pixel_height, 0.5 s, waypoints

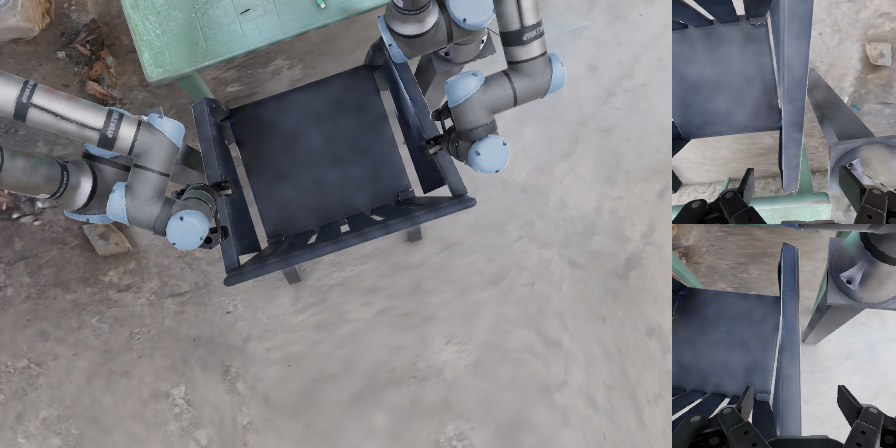R 215 1480 254, -15 94 30, 90 1 43, 88. L -342 1471 134, -9 92 38, -98 -1 -21, 87. Camera 1597, -3 100 3, 100 3 0

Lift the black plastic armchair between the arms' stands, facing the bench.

R443133121500500500499 L208184129500500500501
